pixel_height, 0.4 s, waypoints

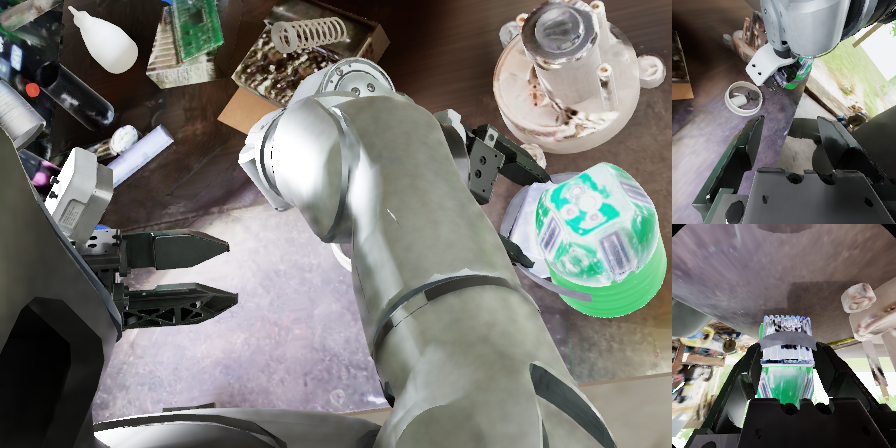R -81 654 265, 56 80 -24, 37 2 93, 51. L -285 558 217, 89 45 11, 36 -52 -78, 61. Camera 705, -31 87 38, 94 34 0

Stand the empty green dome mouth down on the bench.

R537222051500501499459 L217274147500500500501
